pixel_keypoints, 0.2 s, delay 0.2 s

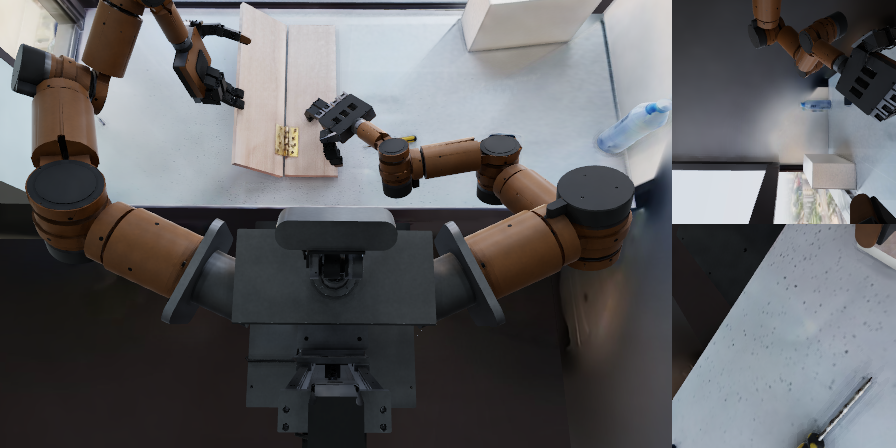R 7 -238 1315, 15 61 77, -5 79 -62, 150, tips -94 -45 167, -184 -202 103, -162 -227 95, -37 -90 43, -19 -109 35. L -240 -427 1126, 98 -15 12, 5 82 56, 151, tips -95 46 167, -182 207 116, -158 231 112, -37 91 42, -19 109 35. Camera 1267, 1 -23 -97

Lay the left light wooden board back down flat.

R496340500t500500500i500500500m500500500r500500499l500500499 L362274514t500500500i500500500m500500499r500500500
